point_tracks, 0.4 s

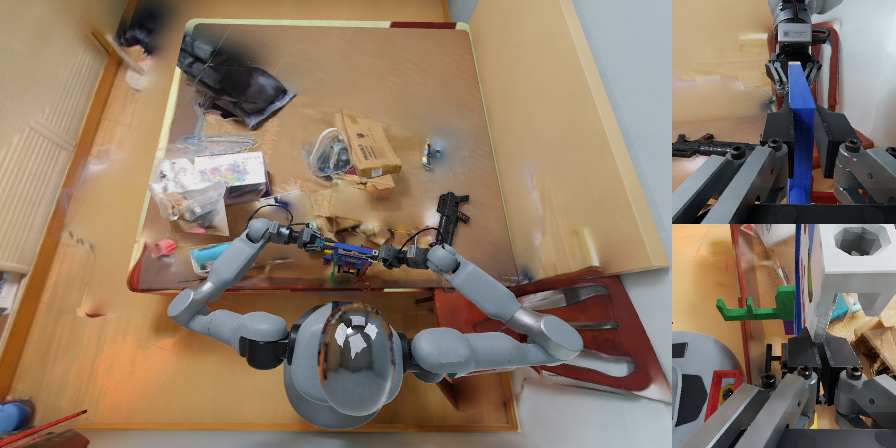R 123 127 1124, -78 3 62, 20 -93 30, 5. L 2 79 1057, 98 19 -6, -20 93 -30, 16. Camera 1454, 1 -32 -95
0: (394.7, 257.3, 1.049)
1: (366.6, 259.1, 1.121)
2: (367.6, 253.1, 1.128)
10: (305.1, 239.1, 1.064)
11: (335.5, 249.9, 1.052)
12: (337.4, 240.7, 1.062)

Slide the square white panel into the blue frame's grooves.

0: (392.3, 256.3, 1.051)
1: (364.5, 257.6, 1.122)
2: (365.3, 252.7, 1.128)
10: (305.0, 239.0, 1.065)
11: (335.8, 247.9, 1.055)
12: (336.9, 242.7, 1.061)
